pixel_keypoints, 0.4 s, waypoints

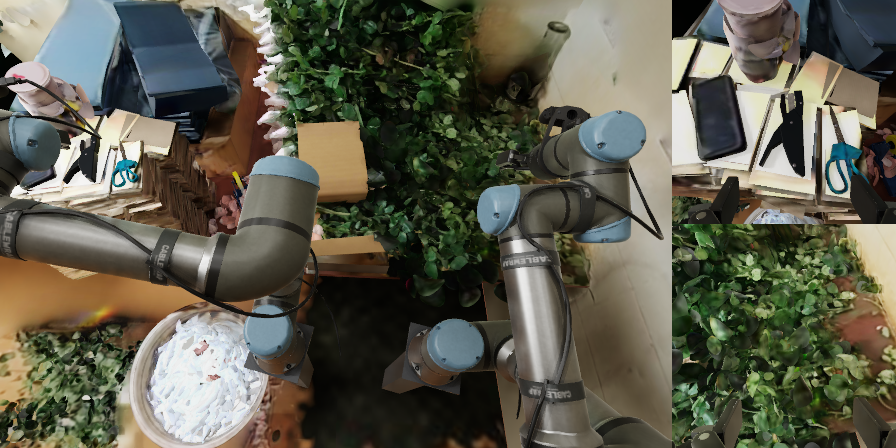R 431 -125 821, 10 0 99, 97 23 -10, 87. L -610 -156 740, -18 -7 98, 96 -24 16, 88. Camera 1098, 0 -48 -88

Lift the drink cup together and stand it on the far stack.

R710407500660413500709427500 L172378486244387487189402493
